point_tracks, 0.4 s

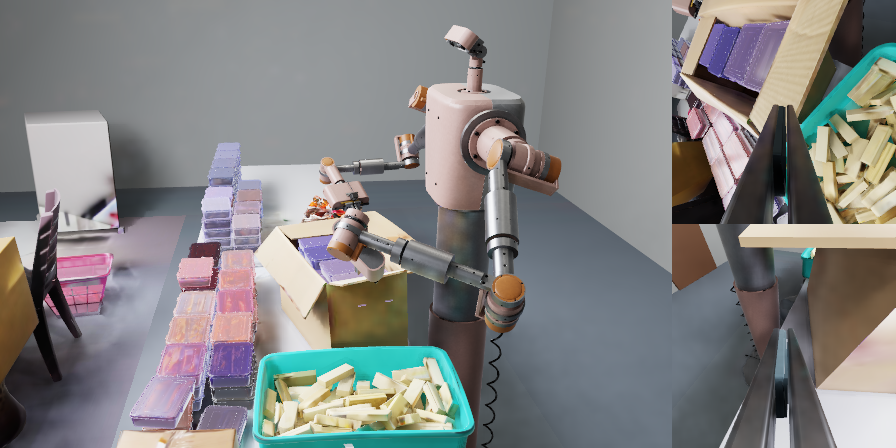R 82 -17 2293, 39 71 -58, -90 16 -41, 0. L 58 108 1605, 5 41 91, 65 68 -35, 0. Camera 1029, 0 -94 -34
0: (345.9, 195.1, 2.363)
1: (362.4, 218.6, 2.297)
2: (357.2, 219.5, 2.289)
10: (358.8, 250.0, 1.496)
11: (362.7, 271.6, 1.602)
12: (357.2, 265.8, 1.609)

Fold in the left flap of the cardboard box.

0: (345.8, 195.1, 2.362)
1: (362.3, 218.6, 2.297)
2: (357.2, 219.5, 2.289)
10: (361.8, 276.1, 1.511)
11: (365.2, 295.9, 1.617)
12: (359.6, 290.1, 1.623)
